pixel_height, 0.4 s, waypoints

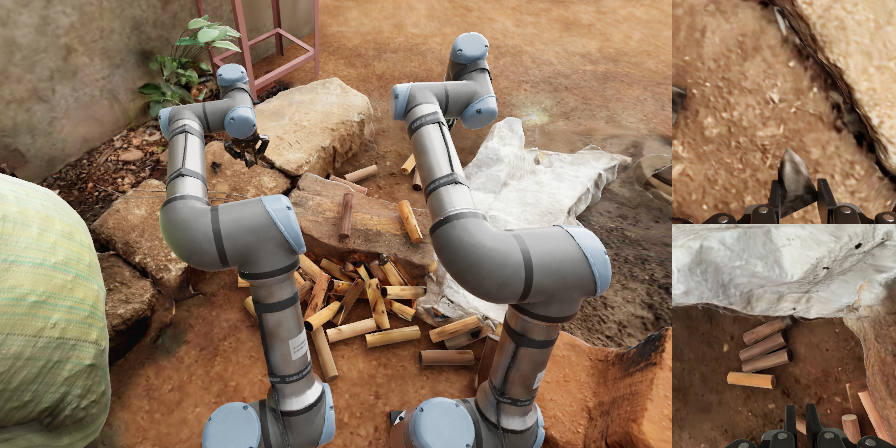R 339 752 857, 13 96 25, -53 28 -80, 11. L -244 907 870, 1 100 0, 96 -1 29, 29. Camera 1100, 2 82 57, 100 -3 0

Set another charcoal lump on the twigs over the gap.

R447131348500500500499 L212177229500523500472
